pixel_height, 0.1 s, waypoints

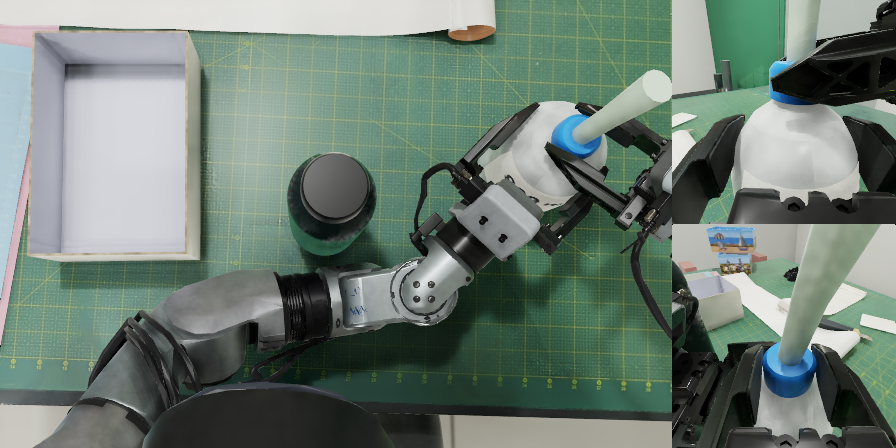R 219 603 137, -76 19 62, 63 -1 77, 35. L 224 639 134, 69 -14 70, 71 -1 -70, 74. Camera 784, 5 99 10, 100 -5 0

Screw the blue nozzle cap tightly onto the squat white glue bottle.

R574133181500507500465 L563146143500500501489
